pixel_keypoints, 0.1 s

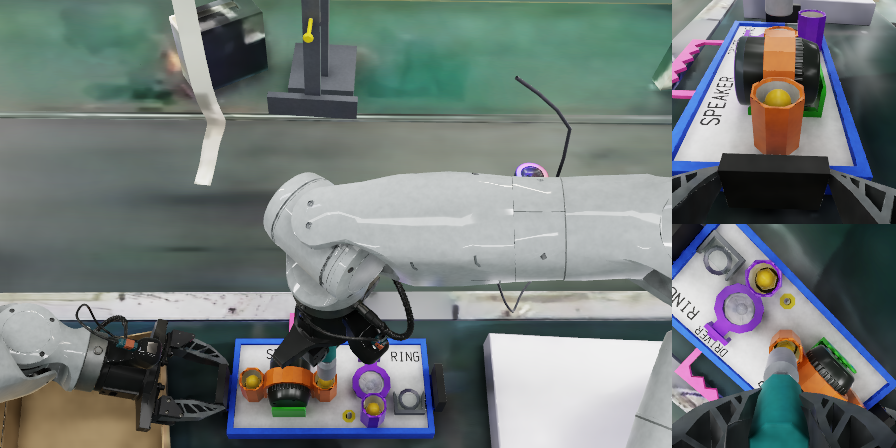R -13 149 739, -1 57 82, -72 56 -40, 24. L -166 225 838, 86 30 42, 0 81 -58, 56. Camera 855, 1 -58 -81

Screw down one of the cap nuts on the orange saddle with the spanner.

R489621515499675509480702515 L296715500381758515383723486
